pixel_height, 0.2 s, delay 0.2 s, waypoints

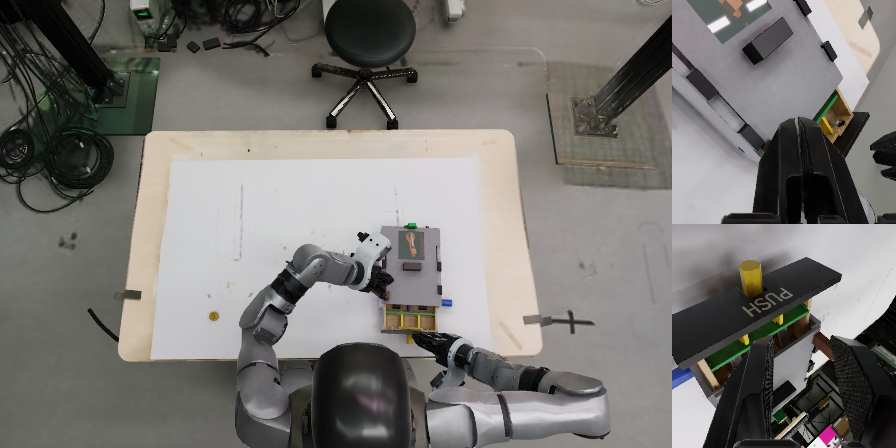R 190 1006 76, -59 71 38, -77 -64 0, 30. L 125 981 197, 70 71 2, 57 -55 -61, 0. Camera 1115, 1 95 31, 100 -1 0

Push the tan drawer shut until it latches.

R426349071505501511501 L395275113493498508500
